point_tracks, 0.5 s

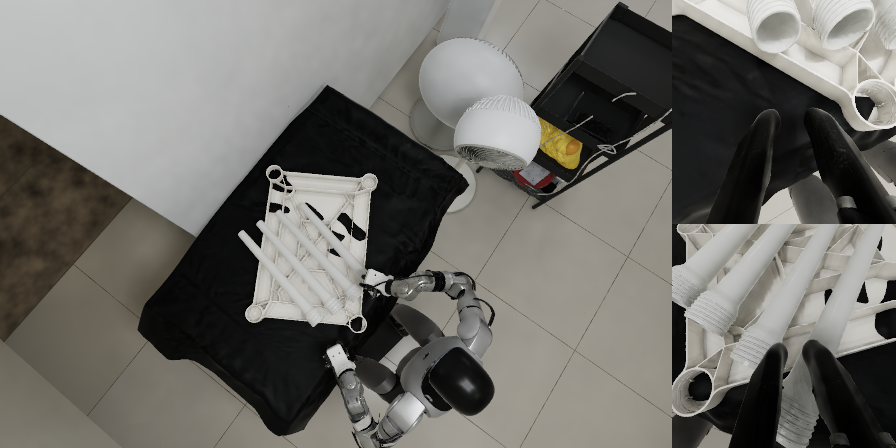R 90 187 1336, -71 -7 70, 34 -91 26, 11. L -5 396 1321, -31 -45 84, 89 -45 8, 18. Camera 1455, 0 -24 -97
0: (393.2, 287.4, 1.252)
1: (362.0, 285.5, 1.332)
2: (365.1, 276.5, 1.340)
10: (346.8, 374.2, 1.220)
11: (339.8, 343.4, 1.323)
12: (329.4, 349.0, 1.319)

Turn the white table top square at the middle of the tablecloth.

0: (391.6, 250.2, 1.283)
1: (363.2, 243.8, 1.368)
2: (366.4, 239.1, 1.374)
10: (372.2, 355.7, 1.235)
11: (369.2, 326.5, 1.340)
12: (355.0, 331.3, 1.337)
